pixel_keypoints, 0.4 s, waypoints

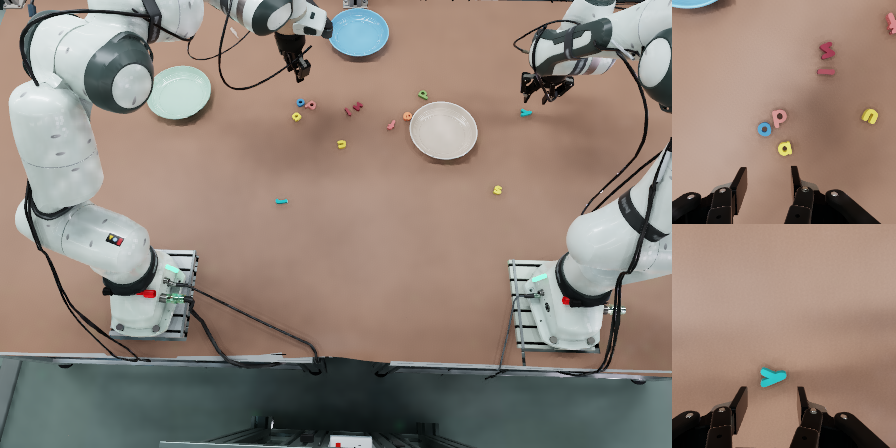R 579 -362 1324, 1 38 93, 99 12 -6, 49. L -111 -414 1250, 1 38 93, 55 77 -32, 44. Camera 1174, -1 -37 -93

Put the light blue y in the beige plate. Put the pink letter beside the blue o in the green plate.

R712277511682316510709320510 L473266589480321581471294583
